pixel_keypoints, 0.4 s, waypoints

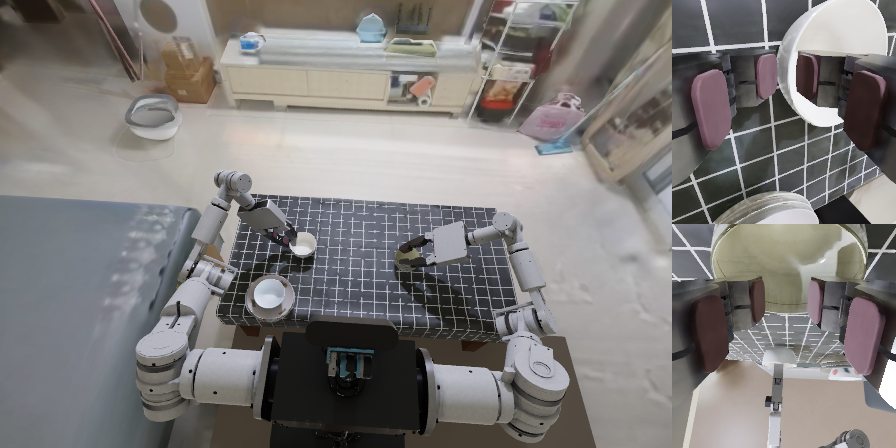R 284 139 1491, -75 28 59, -10 84 -53, 54. L -195 84 1531, 43 54 73, 89 -13 -44, 25. Camera 1388, 1 -54 -84

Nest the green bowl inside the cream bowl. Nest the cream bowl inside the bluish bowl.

R591538499566530508566567491 L442509503459530505454530501
